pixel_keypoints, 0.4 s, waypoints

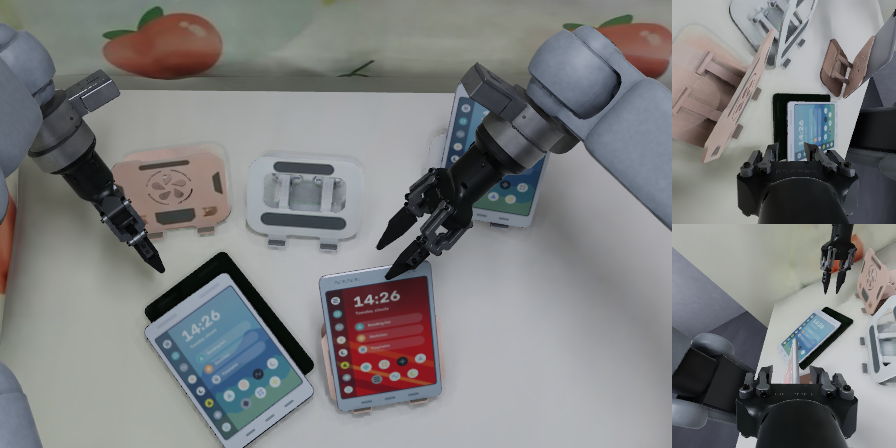R 59 39 1114, -66 66 35, -14 -57 81, 55. L -230 45 1225, 45 71 55, 44 35 -82, 39. Camera 1256, 0 -30 -95

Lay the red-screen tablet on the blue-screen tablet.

R613493519547622519536567515 L266450500327567498313538501
